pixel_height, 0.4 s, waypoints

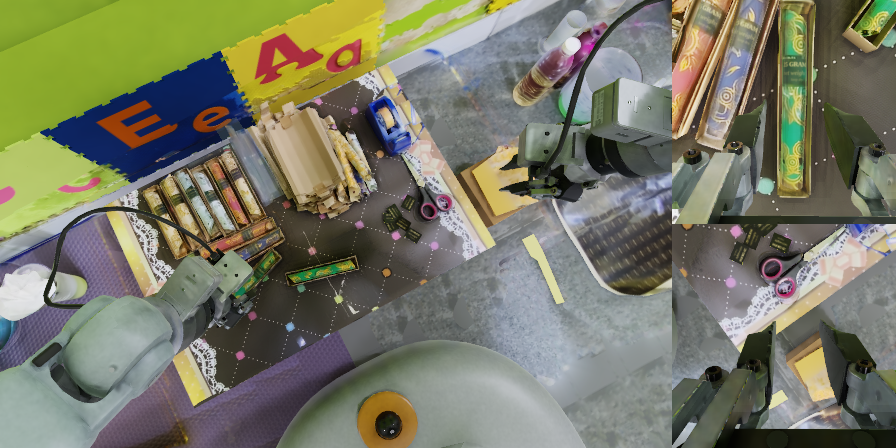R 234 583 161, -33 94 6, 13 -2 99, 28. L -154 718 20, 21 95 23, 75 0 -66, 36. Camera 753, 0 99 16, 100 0 0

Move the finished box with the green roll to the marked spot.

R511175173500501500501 L245283036500500500499
